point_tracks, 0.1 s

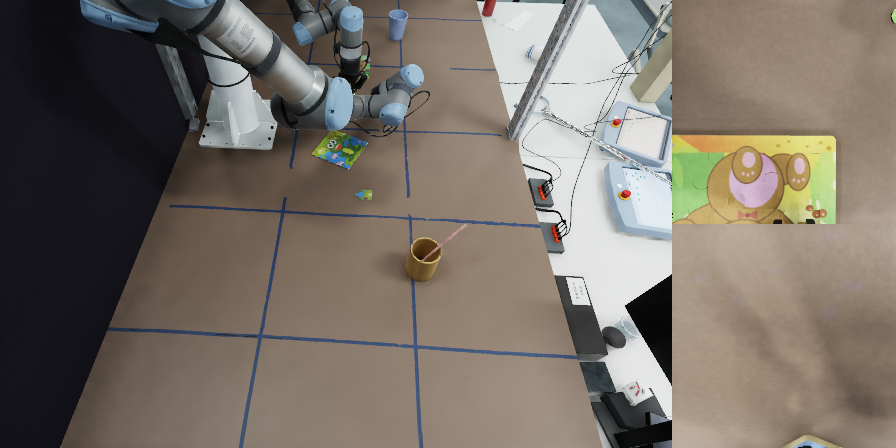R 95 -444 1506, -50 8 86, -65 63 -43, 0. L 52 -503 1541, 0 58 82, 98 -18 12, 19. Camera 1004, 0 -57 -82
0: (379.4, 96.8, 1.403)
1: (362.4, 106.6, 1.511)
2: (359.1, 109.2, 1.502)
10: (350.1, 67.9, 1.442)
11: (354.1, 94.7, 1.543)
12: (344.5, 96.1, 1.538)

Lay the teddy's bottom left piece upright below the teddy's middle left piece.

0: (379.3, 98.2, 1.404)
1: (362.3, 108.0, 1.512)
2: (359.0, 110.7, 1.503)
10: (349.8, 68.3, 1.442)
11: (353.9, 95.2, 1.543)
12: (344.3, 96.6, 1.538)
